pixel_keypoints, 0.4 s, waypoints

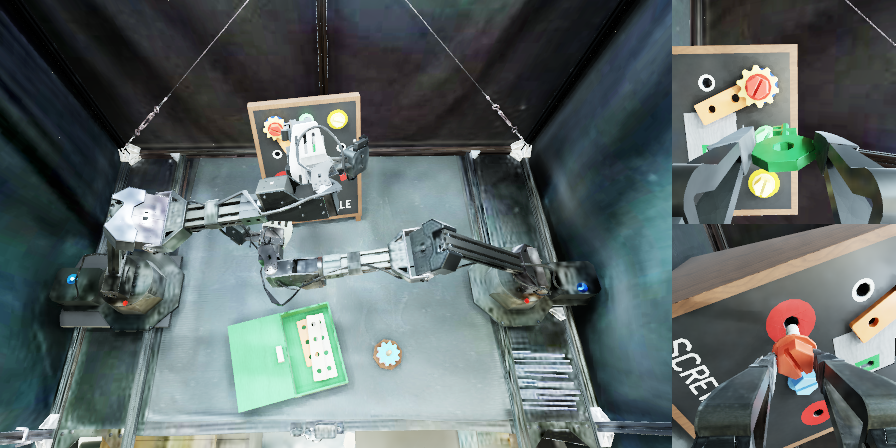R -129 -65 924, -4 -77 63, 22 -62 -75, 23. L -92 -169 750, -32 -59 74, -4 -78 -63, 40. Camera 962, 0 -44 -90

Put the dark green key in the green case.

R445510497447456488448447506 L470416502453366518455379485
